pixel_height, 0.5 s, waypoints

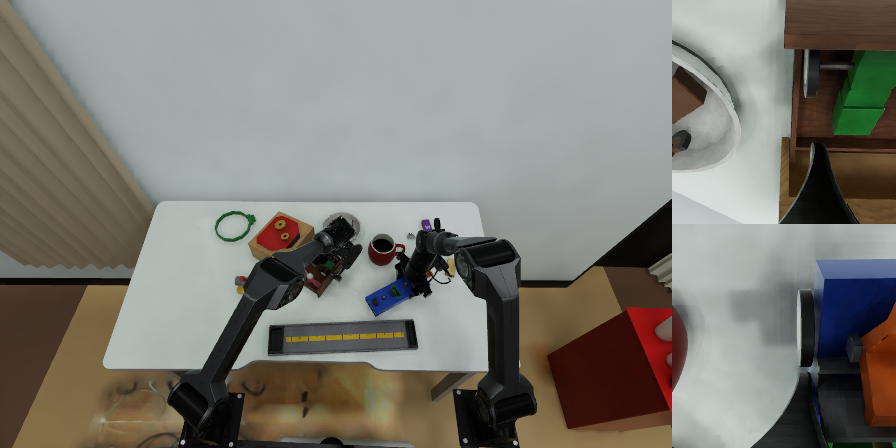R 200 999 459, -15 99 -8, 47 0 -88, 60. L -56 992 571, -27 94 21, -56 2 -83, 45. Camera 1065, -1 82 57, 100 1 0

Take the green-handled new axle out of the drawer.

R407286065501500500459 L322255066498500501501
